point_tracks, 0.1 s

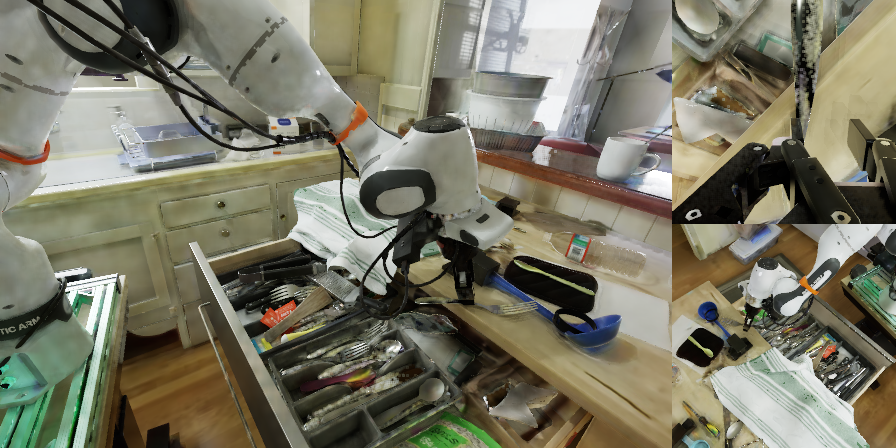R 255 131 637, 33 79 52, 25 -60 76, 39. Camera 417, 4 -89 -45
0: (459.4, 244.9, 0.574)
1: (468.5, 303.7, 0.614)
2: (467.0, 280.6, 0.659)

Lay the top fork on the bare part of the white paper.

0: (419.3, 242.9, 0.591)
1: (445.0, 300.9, 0.613)
2: (444.4, 279.9, 0.659)
